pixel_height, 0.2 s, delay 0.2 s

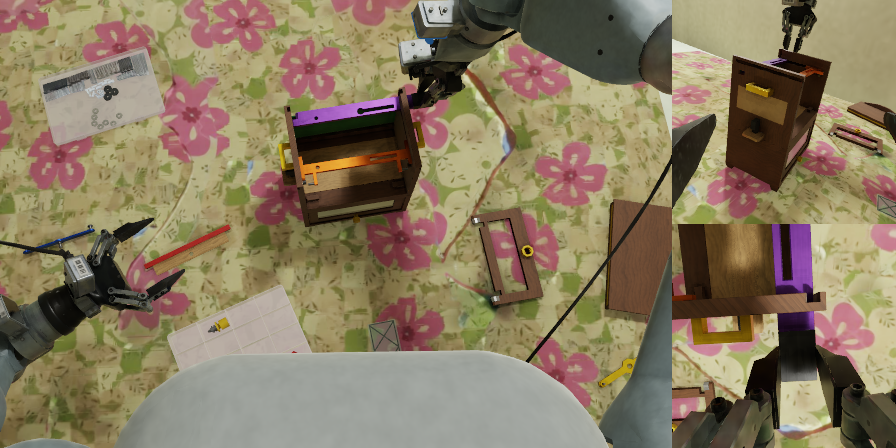R 143 954 468, -22 97 -5, -17 1 99, 24. L -247 909 210, 83 3 56, 56 -19 -81, 100. Camera 1200, 0 97 26, 100 0 0

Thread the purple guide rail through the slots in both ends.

R419098246500500501476 L168244291500500500501
